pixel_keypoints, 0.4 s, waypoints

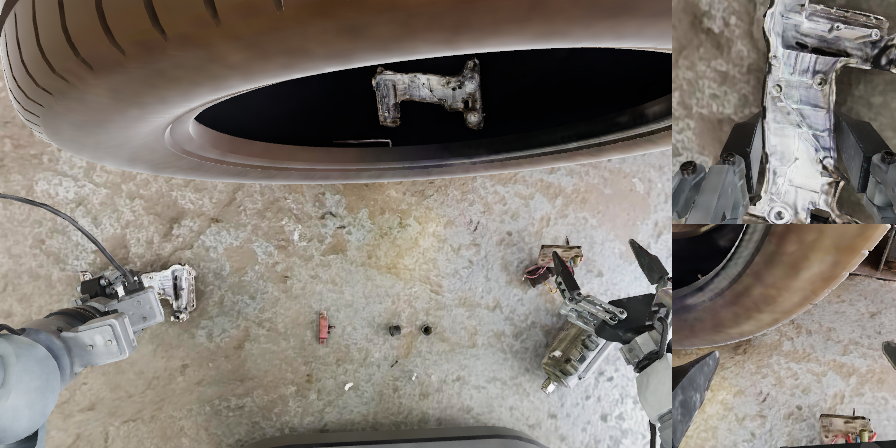R 309 26 691, -21 -78 59, 98 -13 18, 101. L -269 90 790, 9 -19 98, 29 94 16, 44. Camera 849, 16 -4 -99

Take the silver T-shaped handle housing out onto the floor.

L264644501317638503296556498
